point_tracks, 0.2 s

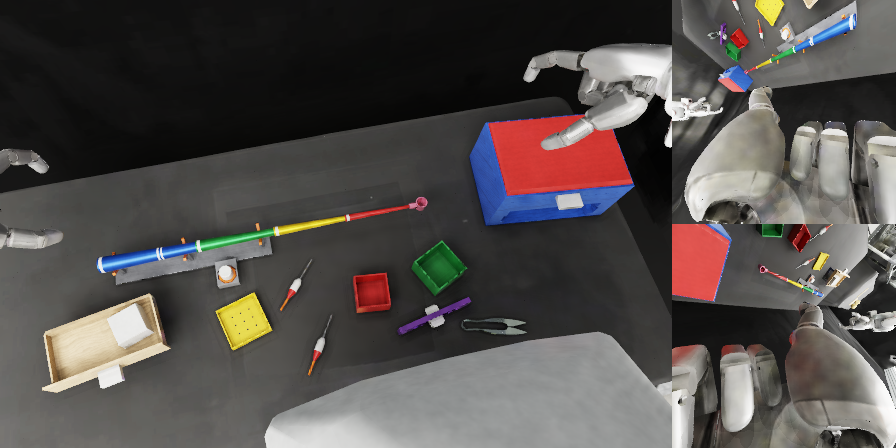R 285 -147 670, -49 40 77, 2 89 -45, 94, tips -55 -43 200, -57 -153 198, -19 -77 100, 0 -79 94, 19 -84 81. L -368 -17 619, 42 19 89, -40 -84 37, 85, tips -56 53 200, -57 153 198, -17 76 101, 2 78 95, 22 81 85. Camera 875, 0 -39 -92
0: (633.8, 55.4, 0.577)
1: (539.9, 82.1, 0.696)
2: (557.8, 149.5, 0.644)
3: (-0.055, -0.043, 0.200)
4: (-0.057, -0.153, 0.198)
5: (-0.019, -0.077, 0.100)
6: (0.000, -0.079, 0.094)
7: (0.019, -0.084, 0.081)
10: (-70.7, 184.6, 0.513)
11: (32.2, 175.9, 0.639)
12: (47.4, 246.3, 0.600)
13: (-0.056, 0.053, 0.200)
14: (-0.057, 0.153, 0.198)
15: (-0.017, 0.076, 0.101)
16: (0.002, 0.078, 0.095)
17: (0.022, 0.081, 0.085)

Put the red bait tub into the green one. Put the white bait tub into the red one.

0: (599.0, 87.7, 0.598)
1: (515.0, 108.7, 0.718)
2: (530.8, 176.2, 0.667)
10: (-35.2, 195.5, 0.547)
11: (48.0, 186.1, 0.673)
12: (55.9, 250.4, 0.649)
13: (-0.053, 0.059, 0.200)
14: (-0.053, 0.144, 0.200)
